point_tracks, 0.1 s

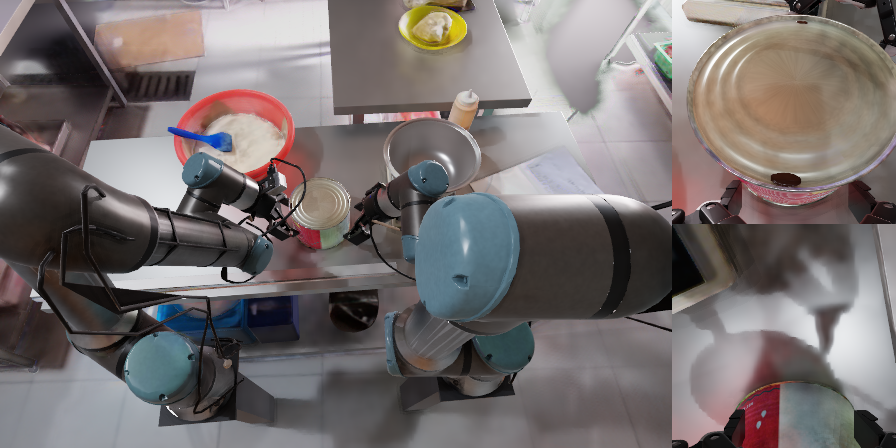R 41 -2 1019, -46 28 84, -33 82 -46, 87. L -109 -12 1029, 53 32 79, 20 86 -48, 87. Camera 944, -1 -49 -87
0: (377.6, 208.6, 0.918)
1: (358.3, 206.4, 1.043)
2: (345.1, 240.8, 0.994)
10: (262.9, 202.8, 0.934)
11: (297.2, 237.3, 1.003)
12: (290.9, 202.2, 1.054)

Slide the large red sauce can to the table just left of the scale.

0: (389.2, 211.9, 0.913)
1: (370.4, 208.4, 1.040)
2: (354.9, 242.1, 0.992)
10: (275.5, 198.6, 0.939)
11: (307.6, 235.0, 1.006)
12: (303.6, 199.7, 1.058)
